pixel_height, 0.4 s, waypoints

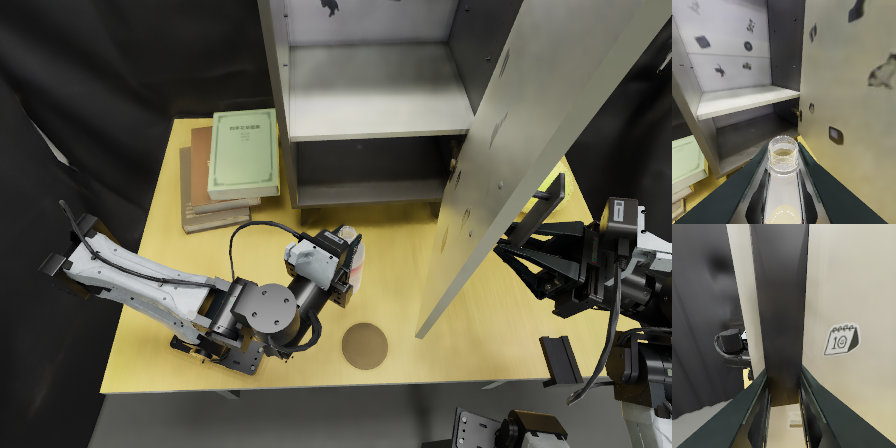R 205 388 213, -91 -11 39, 40 0 92, 29. L 21 508 283, 53 0 85, 85 0 -53, 27. Camera 867, 1 86 52, 100 -1 0

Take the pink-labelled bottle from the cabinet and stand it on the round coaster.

R511242477500501500481 L352324251500545499496
